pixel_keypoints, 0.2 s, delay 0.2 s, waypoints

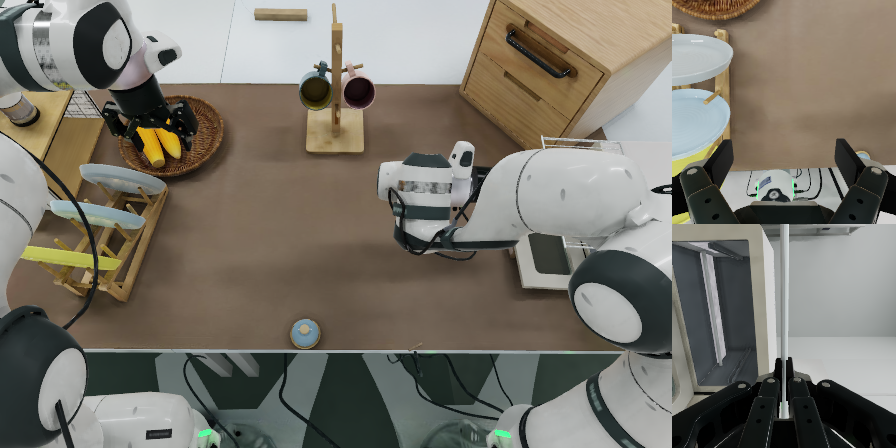R 436 -73 878, 100 5 1, 3 -47 -88, 6. L -320 -141 813, 3 55 83, 100 0 -3, 88. Camera 949, 1 -48 -88

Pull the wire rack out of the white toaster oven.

R703449486757461491764452497
